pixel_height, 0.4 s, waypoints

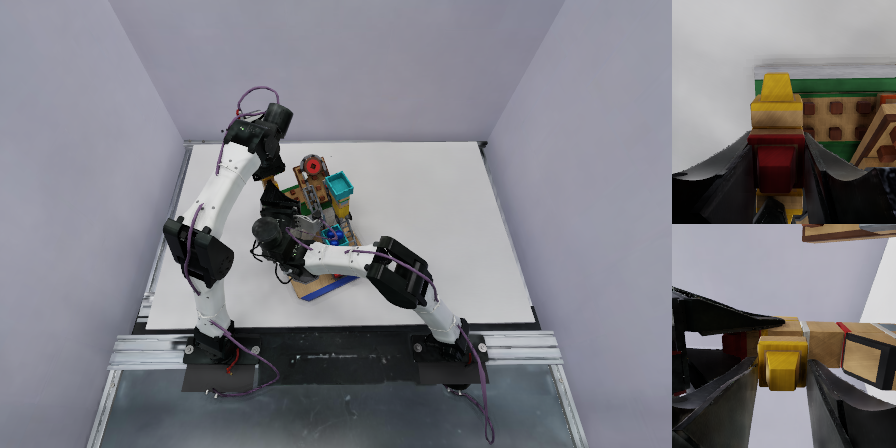R -159 723 532, 9 1 100, 2 100 -1, 31. L -182 709 583, -27 80 53, 89 1 45, 31. Camera 950, 1 86 51, 100 -1 0

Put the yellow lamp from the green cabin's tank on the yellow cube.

R273190227500498501486 L266175237497500501486
